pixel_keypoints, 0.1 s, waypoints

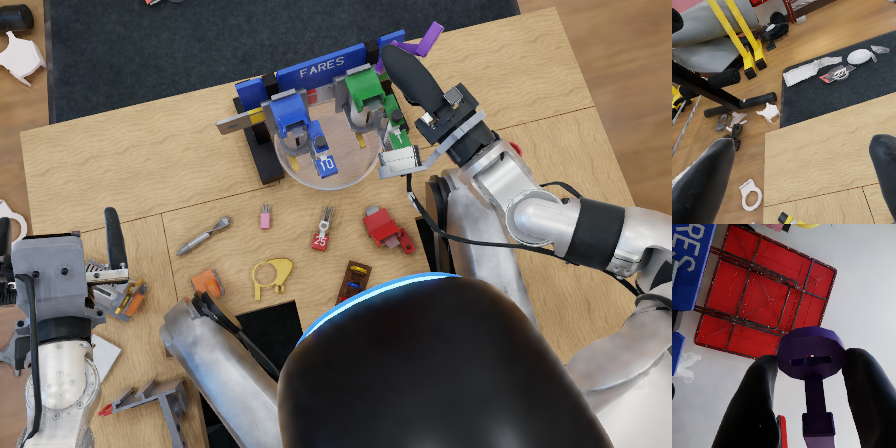R 64 -174 535, -64 -77 3, -20 13 -97, 35. L -281 1 520, -28 -84 46, 90 -6 43, 83. Camera 942, 0 -22 -97

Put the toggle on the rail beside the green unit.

R608454528525357528518357596 L230670502283497503163508499
